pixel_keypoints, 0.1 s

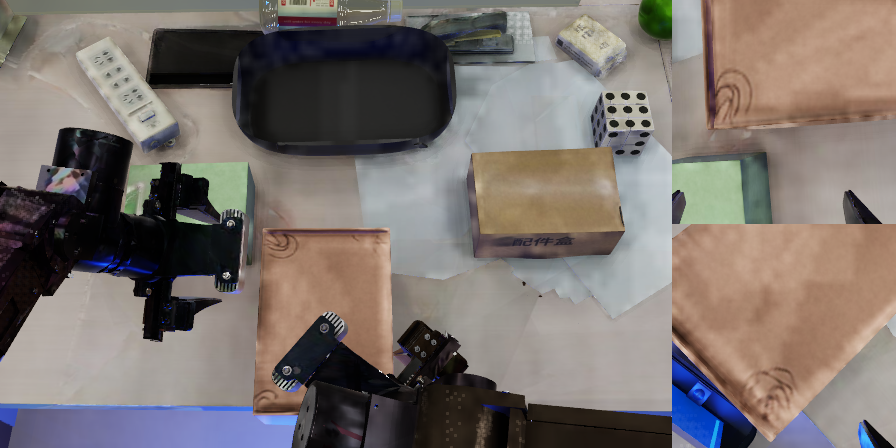R 33 160 690, -16 -1 99, 65 -75 9, 87. L -124 36 770, 53 15 83, -9 99 -13, 77. Camera 851, -4 -45 -89

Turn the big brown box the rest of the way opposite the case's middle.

R594708524526783505558611522 L300600452400654460376523467
